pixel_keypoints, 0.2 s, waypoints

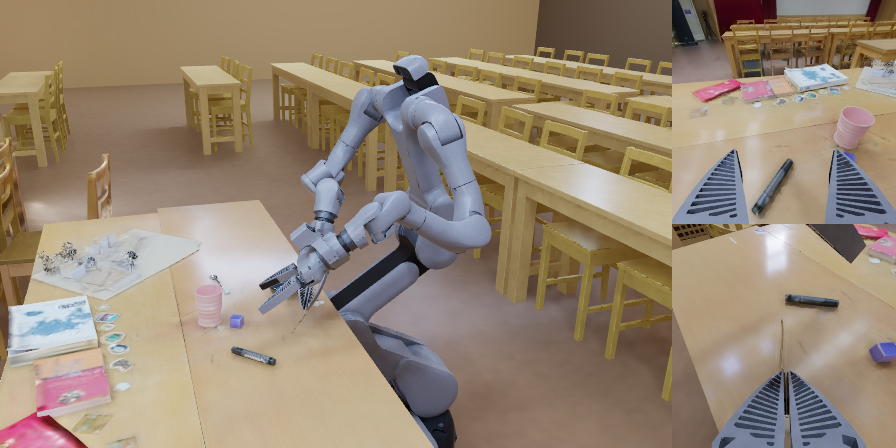R -83 224 1744, -20 94 -28, -95 -11 29, 3. L -180 182 1569, -82 56 11, -10 -34 94, 119. Base. Camera 872, 0 -94 -34

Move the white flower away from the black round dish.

R482568498476631499470629497 L467569500 B500500500
